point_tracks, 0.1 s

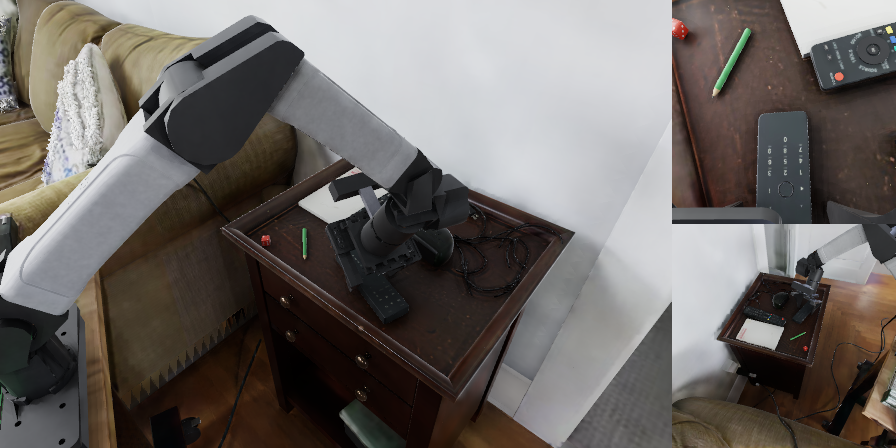R 60 92 687, -24 35 90, 89 -29 35, 74. Camera 526, -2 -77 -64
0: (399.0, 259.3, 0.579)
1: (347.0, 288.8, 0.671)
2: (395.2, 269.7, 0.704)

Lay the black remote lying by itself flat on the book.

0: (399.1, 259.3, 0.579)
1: (357.6, 284.6, 0.678)
2: (385.4, 273.6, 0.697)
